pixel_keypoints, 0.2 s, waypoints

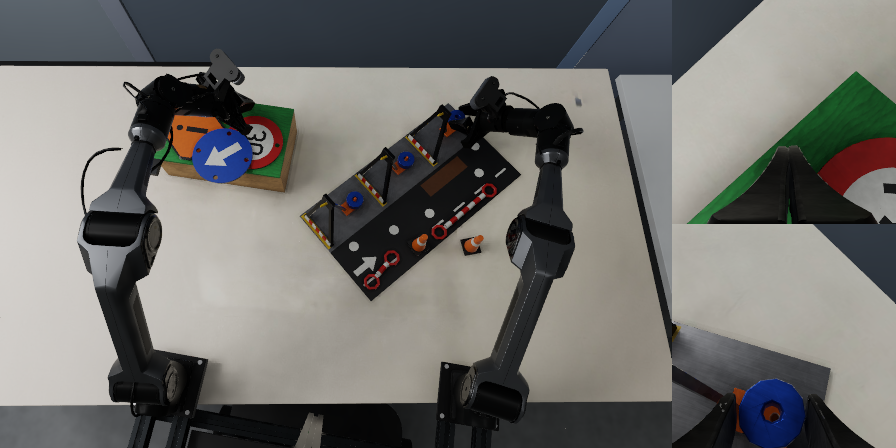R 287 -252 1054, -62 -20 76, 57 -78 25, 39. L -189 -256 958, 52 -18 84, 63 74 -23, 0. Camera 970, 1 -30 -95

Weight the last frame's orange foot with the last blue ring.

R667346508619347512623339503 L369318500415327500410317499
